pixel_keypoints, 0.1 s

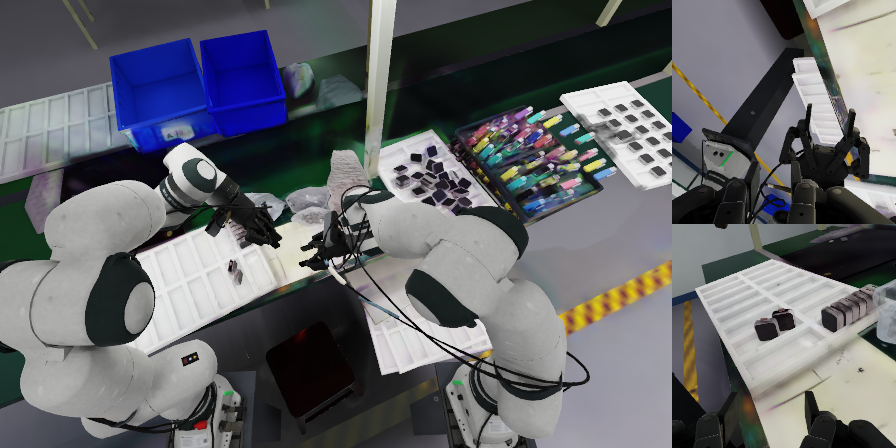R -106 105 1143, -86 31 40, 3 -75 66, 58. L -170 48 1014, 64 64 42, 8 -61 79, 30. Camera 1147, -2 -51 -86

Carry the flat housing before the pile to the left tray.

R511525496478560491480529501 L419479513449513517444532510
